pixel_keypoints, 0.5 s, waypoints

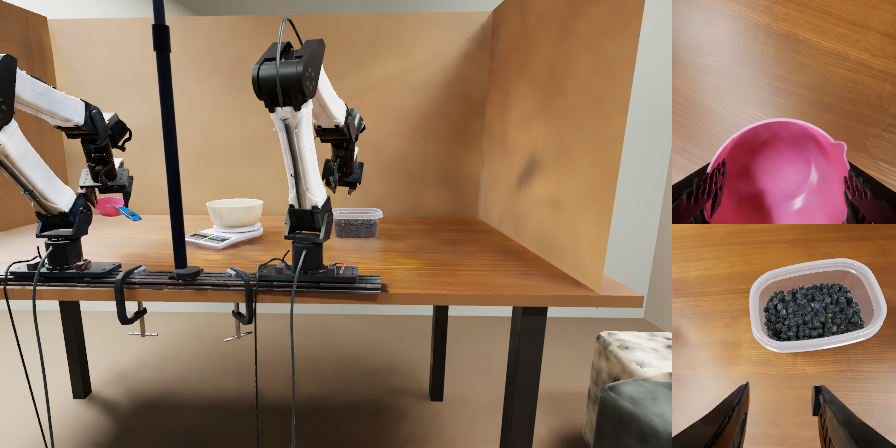R 17 -92 1107, 1 52 85, 99 12 -9, 33. L -578 -51 1039, -18 71 68, 96 -4 29, 70. Camera 290, 0 -98 -20

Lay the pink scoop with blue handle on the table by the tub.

R524390627515448577530449582 L325405498356461480341459520
